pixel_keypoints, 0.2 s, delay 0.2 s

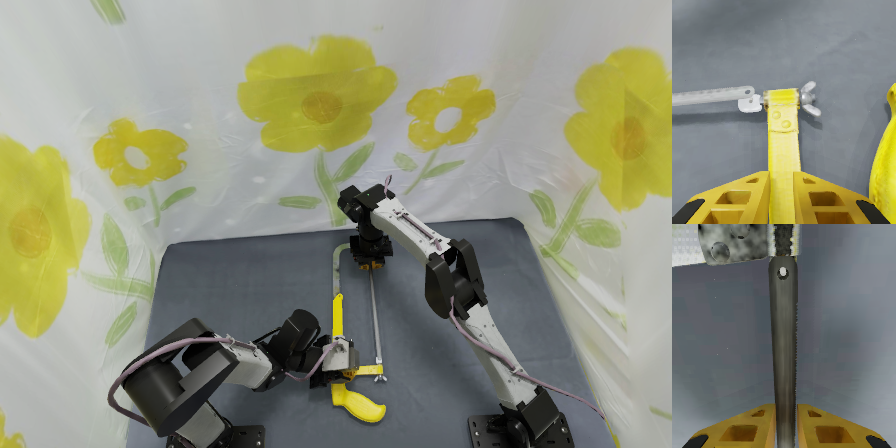R 89 107 1052, 4 64 76, 100 -5 -1, 9. L 35 320 897, 84 31 44, -2 83 -55, 11. Camera 950, -2 -57 -82

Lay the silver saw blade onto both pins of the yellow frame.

R535521503530563503537562503 L465707512509728523509712519
